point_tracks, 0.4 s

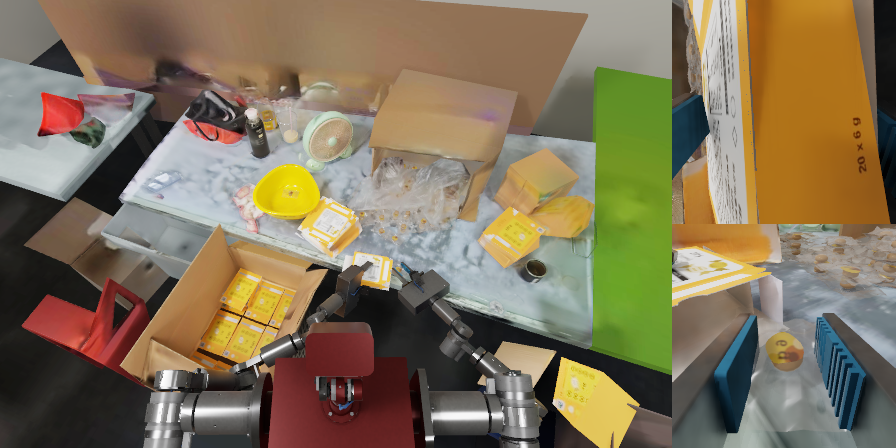R 218 154 1390, -52 -51 68, 84 -46 29, 30. L 105 174 1391, 55 -32 77, -13 88 46, 74. Camera 1264, -3 -56 -83
0: (423.2, 291.2, 1.308)
1: (394.0, 272.8, 1.382)
2: (405.5, 265.6, 1.397)
10: (348.3, 290.6, 1.299)
11: (364.5, 286.0, 1.413)
12: (368.9, 263.4, 1.370)

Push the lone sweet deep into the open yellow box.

0: (418.8, 291.6, 1.307)
1: (390.2, 272.9, 1.382)
2: (400.7, 266.3, 1.395)
10: (348.2, 290.6, 1.299)
11: (364.5, 286.0, 1.413)
12: (368.9, 263.3, 1.370)
